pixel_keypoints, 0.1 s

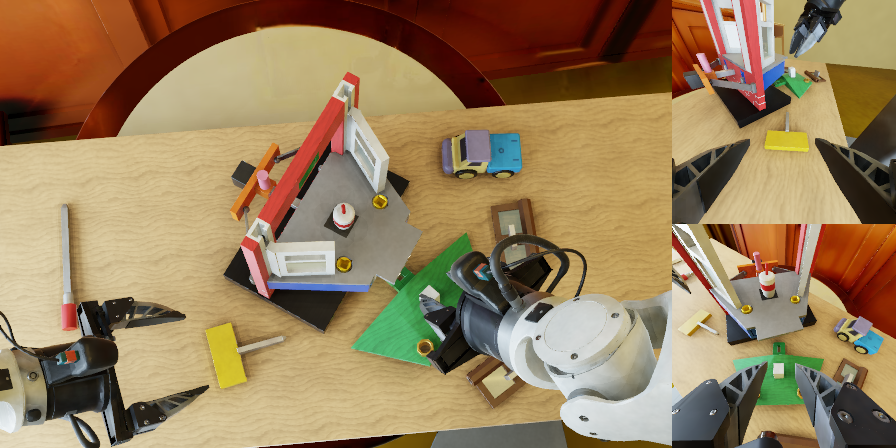R 114 72 918, -41 -18 90, 73 -66 20, 34. L -164 141 947, 83 -9 56, 32 89 -32, 78. Camera 1064, 0 -29 -96

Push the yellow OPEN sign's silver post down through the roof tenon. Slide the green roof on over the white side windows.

R688687519600662514637605515 L244741520364778519341642515
